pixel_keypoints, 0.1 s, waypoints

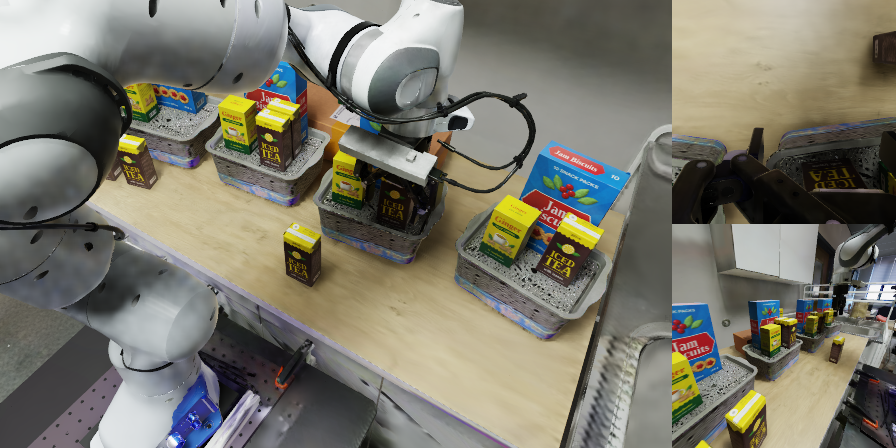R 93 -23 811, -8 74 67, -83 -43 37, 85. Camera 790, 2 -68 -73

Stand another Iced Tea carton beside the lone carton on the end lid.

R523395511545500510491461514
